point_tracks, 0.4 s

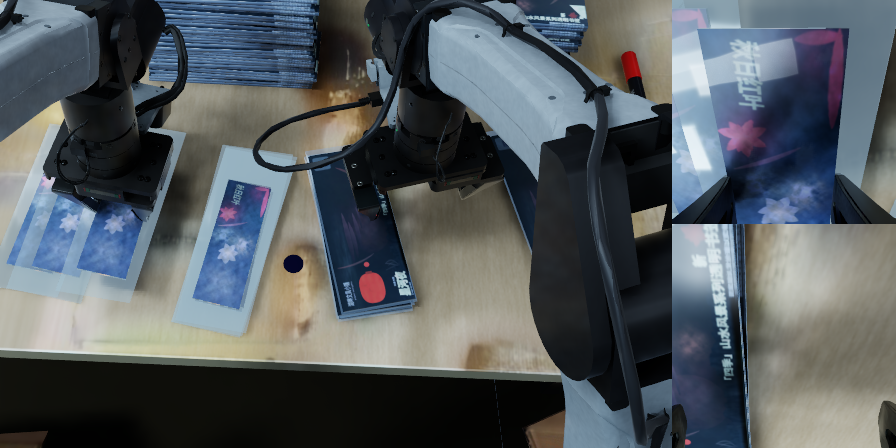R 81 -27 761, 1 48 88, 97 -22 11, 94. L -216 -20 753, -13 50 86, 98 20 3, 47. Camera 714, 5 -46 -89
0: (428.1, 126.8, 0.656)
1: (361.8, 209.4, 0.755)
2: (469.7, 185.5, 0.767)
10: (104.3, 131.9, 0.650)
11: (153.7, 210.8, 0.754)
12: (87.6, 197.6, 0.752)

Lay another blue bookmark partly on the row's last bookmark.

0: (378.1, 131.5, 0.641)
1: (309.4, 209.7, 0.740)
2: (424.1, 191.8, 0.755)
10: (77.9, 127.4, 0.650)
11: (125.3, 202.0, 0.757)
12: (65.2, 188.1, 0.753)
